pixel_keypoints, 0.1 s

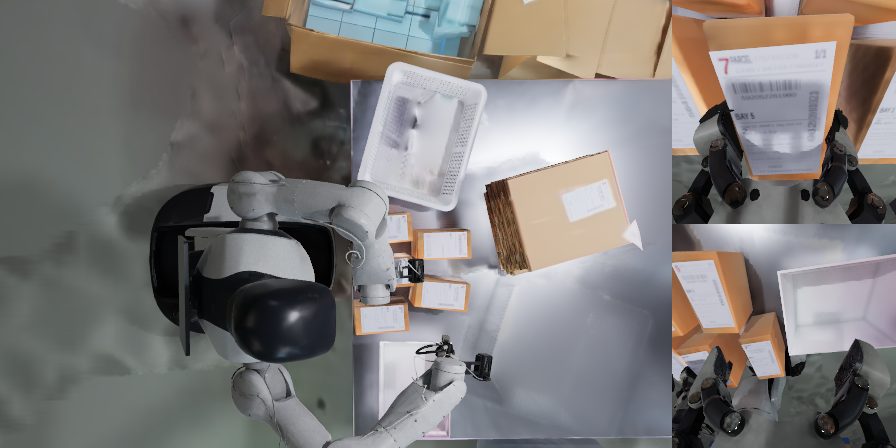R 299 376 1723, 14 -1 99, -12 99 3, 120. L 148 146 1846, 20 -4 98, 5 100 3, 90. Camera 2000, 0 3 -100

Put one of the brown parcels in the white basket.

R607715500609663500603736500 L546583477552593478551558478
